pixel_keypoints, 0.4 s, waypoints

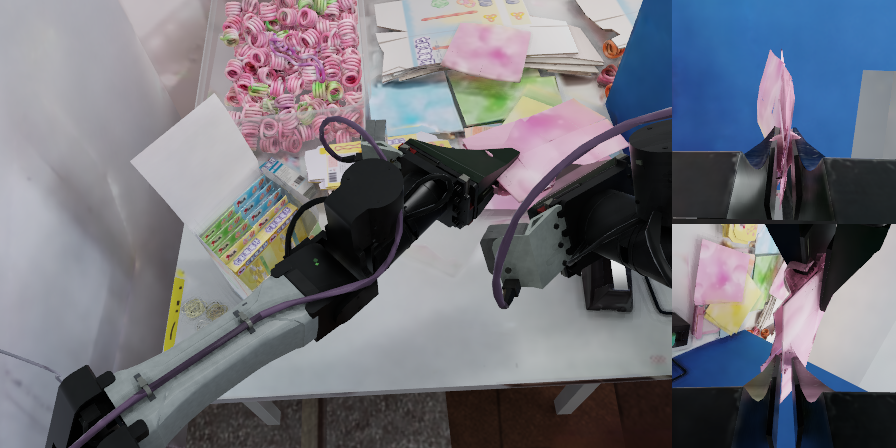R 242 -48 572, -32 -31 89, -37 -83 -42, 9. L 186 -72 602, 70 -63 33, -14 -58 -80, 9. Camera 855, -13 -53 -84

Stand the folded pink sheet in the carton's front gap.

R825482500729445497726420503 L597506502666394507664411495
